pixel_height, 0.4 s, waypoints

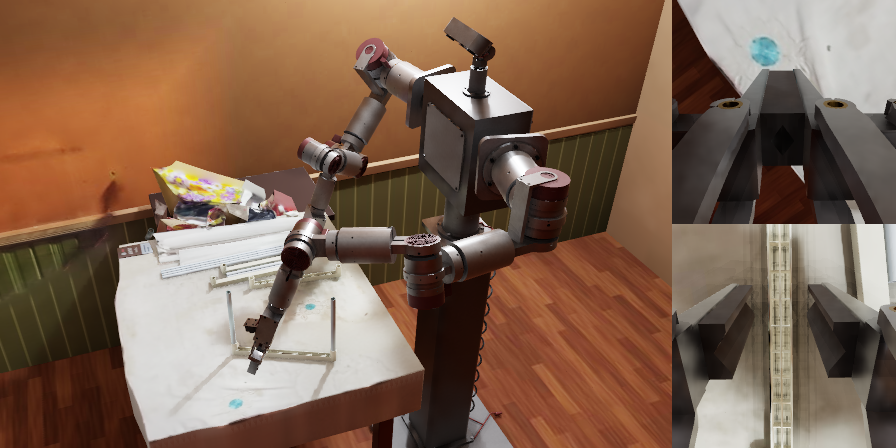R -111 1285 1638, -29 95 -13, -22 6 97, 31. L -188 1203 1180, -31 95 6, 28 3 96, 0. Camera 1321, 0 56 83, 100 0 0

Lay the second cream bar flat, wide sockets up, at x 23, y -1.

R297275023500500500499 L254366118
